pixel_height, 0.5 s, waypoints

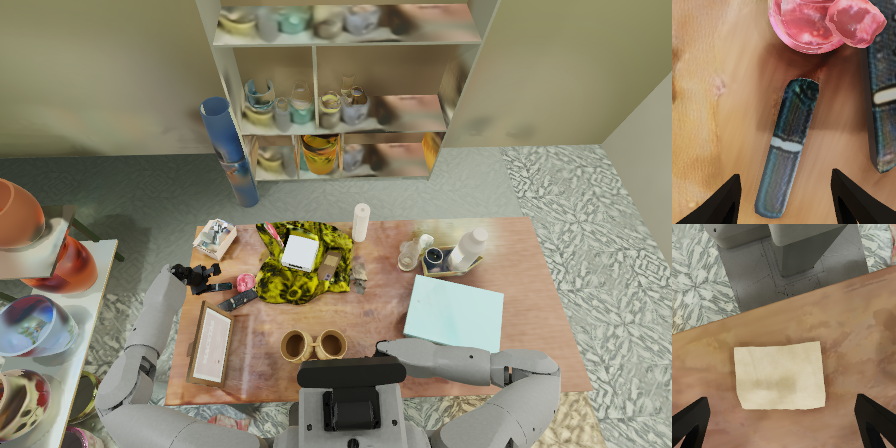R 150 1392 143, -9 96 -27, -97 -2 26, 89. L -504 1365 502, 28 94 20, 39 8 -92, 55. Camera 1452, 1 87 50, 100 -1 0

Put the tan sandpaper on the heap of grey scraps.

R371380024502492498501 L210283087500500500501
